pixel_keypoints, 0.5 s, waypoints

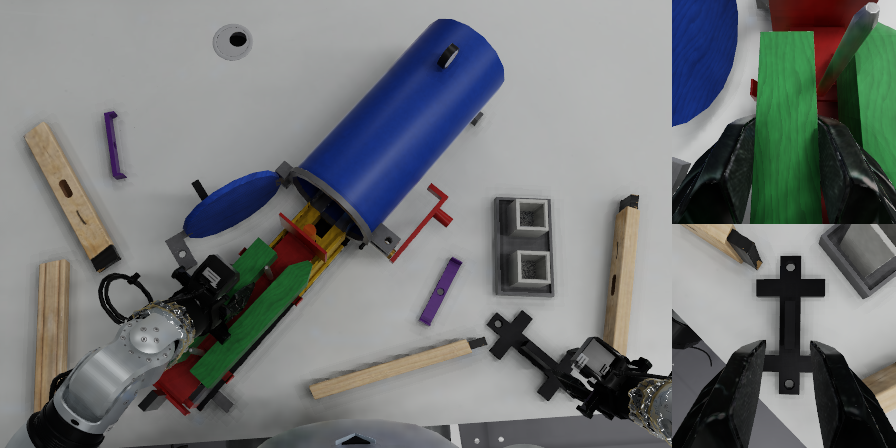R 279 170 739, -39 -13 91, 66 -73 18, 27. L -119 67 750, 44 -33 83, 76 63 -14, 30. Camera 839, 0 -23 -97

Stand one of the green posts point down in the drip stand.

R732663560628681500635622514 L339651500414596501392568498
